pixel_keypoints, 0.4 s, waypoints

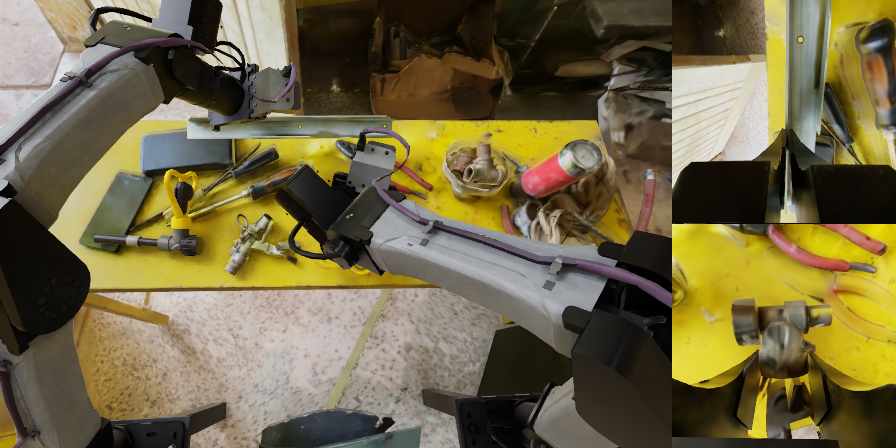R 43 -11 615, 22 -35 91, 96 26 -13, 46. L -151 -190 616, 44 -1 90, 3 100 0, 2. Camera 613, 3 -38 -92

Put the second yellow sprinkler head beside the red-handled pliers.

R505536560512491542522496554 L412308560453344552453332552
